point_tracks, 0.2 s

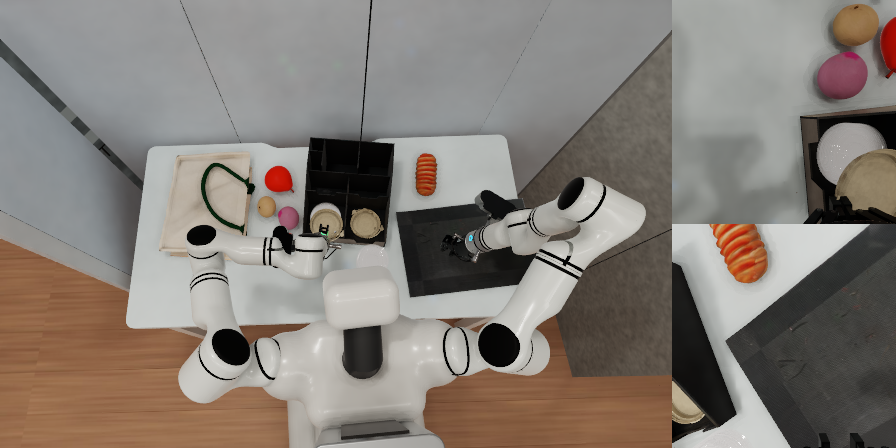R 307 72 1190, -22 22 95, 85 52 8, 22. L -32 43 1206, 7 -5 100, 14 -99 -6, 4. Camera 1278, -1 -34 -94
0: (471.0, 242.8, 1.075)
1: (442.1, 246.6, 1.188)
2: (454.9, 254.4, 1.191)
10: (319.7, 243.4, 1.086)
11: (324.9, 235.3, 1.205)
12: (323.8, 243.7, 1.207)

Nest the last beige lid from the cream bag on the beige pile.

0: (471.0, 242.7, 1.075)
1: (442.0, 246.4, 1.188)
2: (455.0, 254.4, 1.191)
10: (334.7, 243.3, 1.084)
11: (338.6, 235.6, 1.203)
12: (337.6, 242.7, 1.204)
